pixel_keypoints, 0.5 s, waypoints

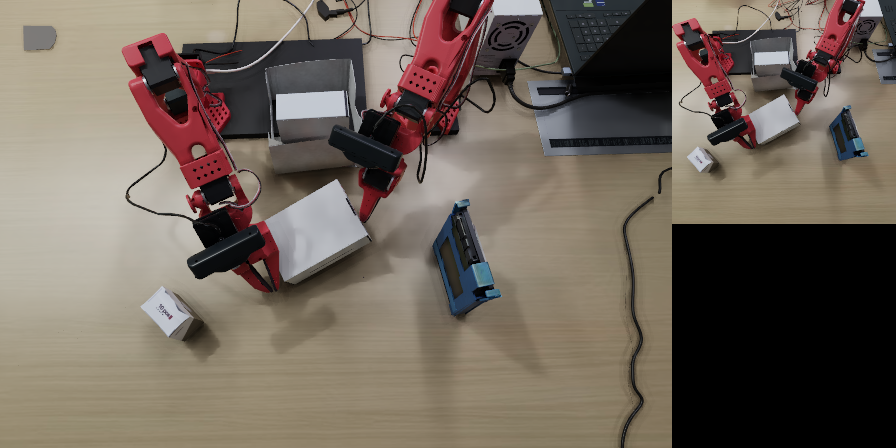R -100 89 580, 29 80 52, 89 -43 16, 5. L 36 -8 572, -32 81 49, 37 -37 86, 1. Camera 605, -1 -35 -94

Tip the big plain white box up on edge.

R388496526415607520428598518 L533368396491498386482505371
